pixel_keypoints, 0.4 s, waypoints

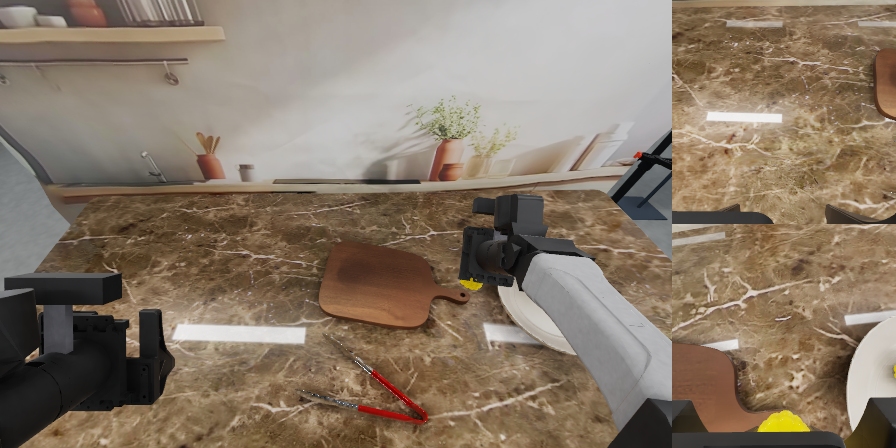R 284 109 628, 11 9 99, 98 14 -13, 39. L -260 188 401, 0 -2 100, 100 0 0, 74. Camera 625, 0 -69 -73

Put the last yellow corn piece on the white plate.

R734634425699614432710620434 L223806500343712500269711500
